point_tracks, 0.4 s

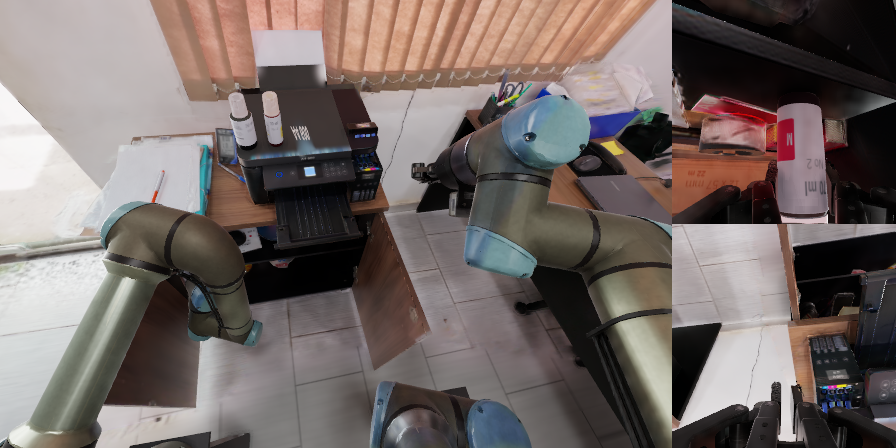R 200 -100 595, -8 -2 100, -100 -2 -8, 10. L -558 104 993, -64 -35 69, -74 53 -42, 37. Camera 988, 7 -56 -83
0: (456.9, 167.2, 0.476)
1: (435.0, 178.0, 0.596)
2: (421.5, 177.6, 0.594)
10: (190.5, 268.1, 0.910)
11: (173.7, 257.4, 0.981)
12: (189.1, 248.4, 1.005)

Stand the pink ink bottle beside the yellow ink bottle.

0: (456.8, 167.3, 0.476)
1: (434.9, 178.1, 0.597)
2: (421.5, 177.7, 0.594)
10: (194.0, 274.1, 0.875)
11: (181.4, 259.5, 0.954)
12: (187.0, 256.1, 0.962)
